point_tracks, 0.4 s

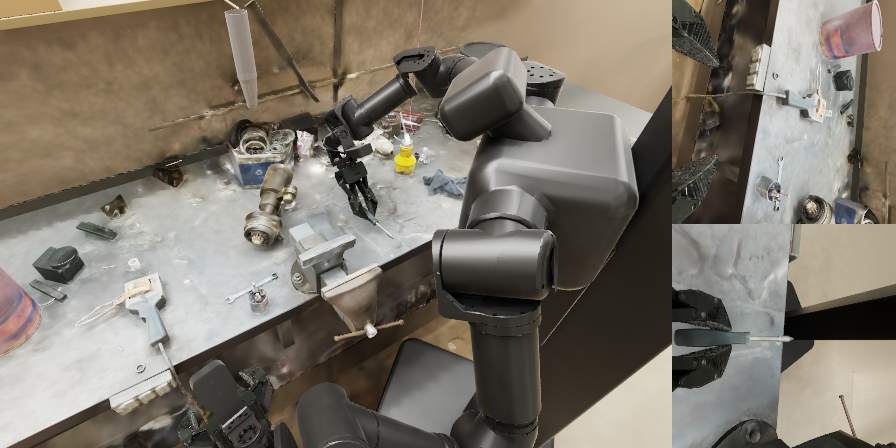R 101 -24 1116, 41 90 16, -79 43 -42, 18. L -223 305 676, -54 0 84, 74 -48 47, 95. Camera 826, -1 -72 -70
0: (353.5, 180.0, 1.097)
1: (373.9, 213.6, 1.124)
2: (364.5, 218.9, 1.108)
10: (235.0, 418.6, 0.575)
11: (242.0, 369.0, 0.703)
12: (186.1, 412.1, 0.649)

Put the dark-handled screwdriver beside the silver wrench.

0: (333.9, 159.6, 1.055)
1: (343.4, 200.4, 1.066)
2: (336.7, 201.4, 1.063)
